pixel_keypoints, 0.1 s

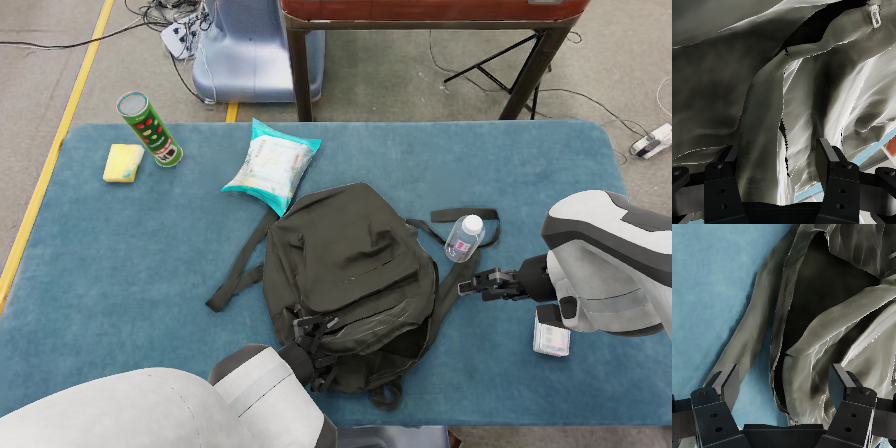R 261 125 745, -58 30 76, -82 -26 -52, 60. L -4 214 771, 57 -22 79, -28 -96 -6, 45. Camera 867, -1 -40 -92

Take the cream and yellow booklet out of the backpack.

R703582500653606498628595502 L460712470492643484504687477
